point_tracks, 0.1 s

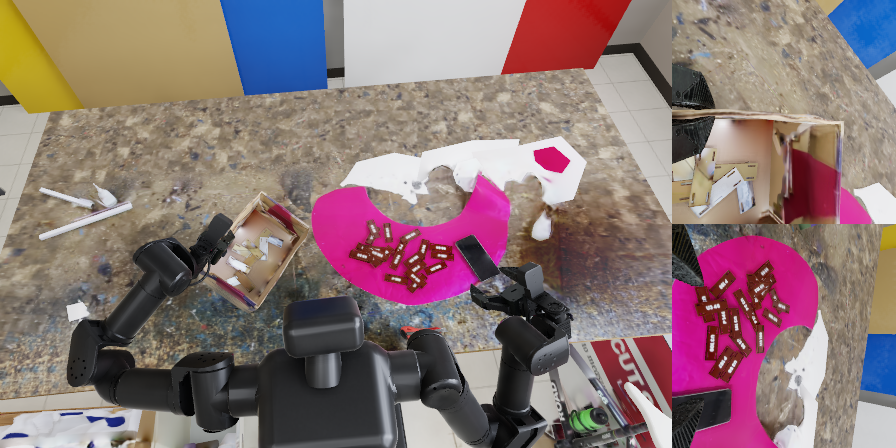R 402 140 1142, -36 -33 88, 89 -42 21, 95. L -339 25 1287, 10 -30 95, 82 56 9, 3. Camera 1329, -2 -50 -87
0: (513.0, 295.4, 1.037)
1: (464.2, 283.9, 1.130)
2: (497.9, 265.6, 1.154)
10: (212.6, 245.5, 1.173)
11: (230.5, 233.9, 1.288)
12: (224.2, 229.8, 1.286)

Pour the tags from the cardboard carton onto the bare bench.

10: (212.9, 240.3, 1.168)
11: (231.4, 227.5, 1.280)
12: (226.5, 223.1, 1.277)
